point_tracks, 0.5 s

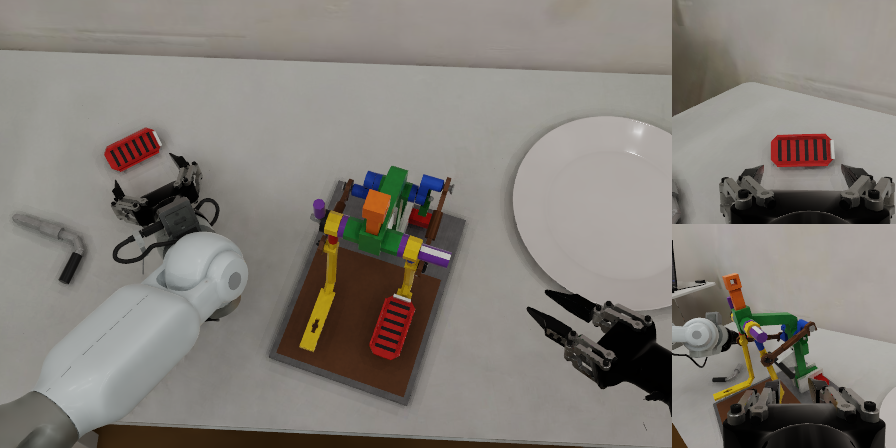R 237 92 917, -67 -43 60, 73 -54 43, 34. L -285 -81 1200, -46 -51 73, 86 -47 22, 89. Camera 1092, 0 -42 -91
0: (639.9, 360.7, 0.844)
1: (530.0, 318.8, 0.905)
2: (559.2, 291.2, 0.928)
10: (169.8, 209.5, 1.113)
11: (177.4, 153.5, 1.213)
12: (111.0, 186.4, 1.188)

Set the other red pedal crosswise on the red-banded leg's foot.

0: (640.0, 360.7, 0.844)
1: (529.9, 319.1, 0.905)
2: (559.7, 291.1, 0.929)
10: (162.5, 197.3, 1.127)
11: (171.0, 142.0, 1.225)
12: (104.7, 174.5, 1.201)
